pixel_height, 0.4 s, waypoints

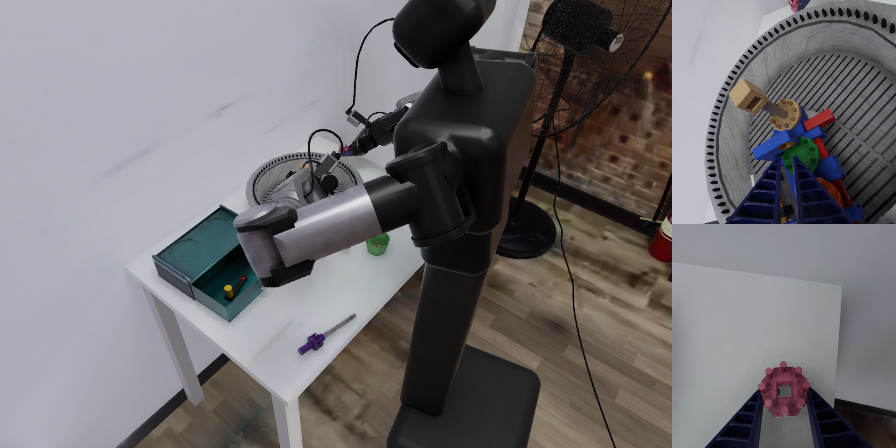R 38 1016 1403, -71 62 33, 43 0 91, 36. L -77 891 1053, -5 58 81, 77 54 -34, 13. Camera 1044, 0 70 72, 100 -1 0

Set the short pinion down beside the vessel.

R354155042463526481464 L306190153500500500499
